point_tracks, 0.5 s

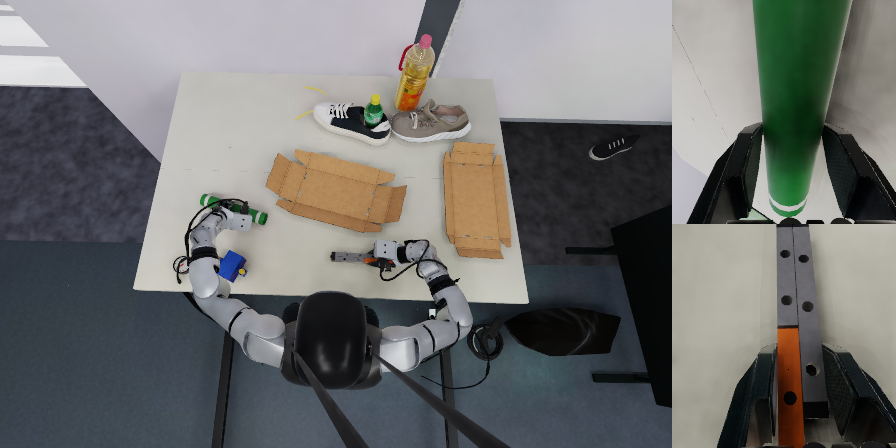R 103 104 1009, -77 16 61, 7 -94 33, 26. L -324 -45 1039, 4 -27 96, -27 92 27, 39. Camera 1000, 2 -33 -95
0: (406.3, 254.4, 0.935)
1: (370.0, 266.3, 1.001)
2: (370.5, 251.3, 1.017)
10: (216.2, 219.4, 0.924)
11: (229.3, 218.3, 1.047)
12: (232.8, 200.3, 1.031)

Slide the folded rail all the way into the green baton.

0: (406.6, 254.2, 0.936)
1: (370.4, 261.8, 1.006)
2: (370.6, 255.3, 1.012)
10: (217.4, 216.7, 0.892)
11: (231.6, 210.9, 1.010)
12: (232.9, 204.6, 1.006)
